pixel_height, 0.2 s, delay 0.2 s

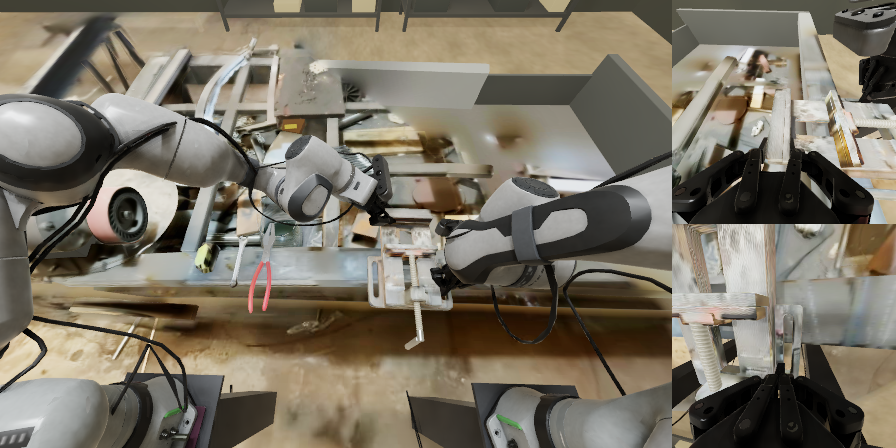R 270 680 209, -13 98 -18, 99 12 -2, 1. L 149 651 422, 67 74 -1, 0 -1 -100, 37. Camera 715, -1 86 52, 100 1 0

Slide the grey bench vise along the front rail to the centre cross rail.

R432289035500500500499 L381215062500500500463
